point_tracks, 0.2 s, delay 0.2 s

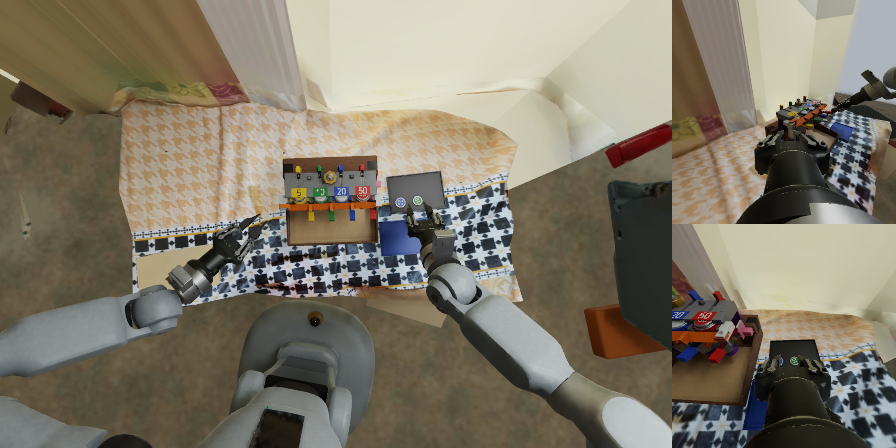R 218 -51 1007, -6 -63 78, 100 -8 2, 39. L -181 -10 899, 65 -64 42, 72 69 -7, 23. Camera 1082, 0 -11 -99
0: (428.1, 233.9, 0.914)
1: (405.9, 206.0, 1.007)
2: (427.7, 204.2, 1.007)
10: (222.2, 253.4, 0.849)
11: (267.3, 226.1, 0.897)
12: (254.6, 213.8, 0.900)

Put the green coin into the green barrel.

0: (432.4, 235.6, 0.959)
1: (410.7, 209.1, 1.053)
2: (432.1, 207.5, 1.054)
10: (222.2, 253.3, 0.848)
11: (267.1, 226.0, 0.897)
12: (254.7, 213.9, 0.900)
